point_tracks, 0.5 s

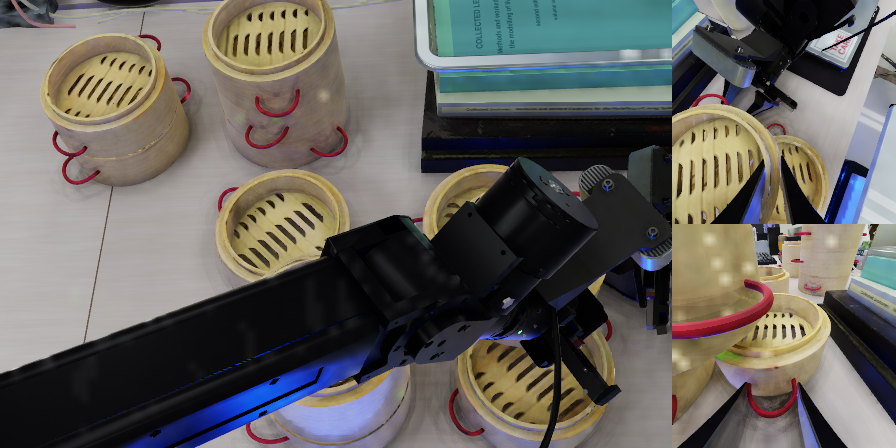R 227 18 782, -91 1 42, 22 -84 49, 41. L 184 64 646, 63 11 77, 47 73 -49, 14. Camera 725, -9 -50 -86
0: (715.2, 243.3, 0.731)
1: (573.0, 271.6, 0.767)
2: (578.1, 216.1, 0.797)
10: (497.8, 298.3, 0.554)
11: (584.5, 322.4, 0.638)
12: (557.9, 288.6, 0.655)

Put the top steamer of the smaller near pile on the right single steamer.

0: (715.2, 243.4, 0.731)
1: (573.4, 267.7, 0.769)
2: (577.7, 219.7, 0.795)
10: (485.5, 245.1, 0.574)
11: (562.9, 263.6, 0.664)
12: (547.1, 245.5, 0.673)
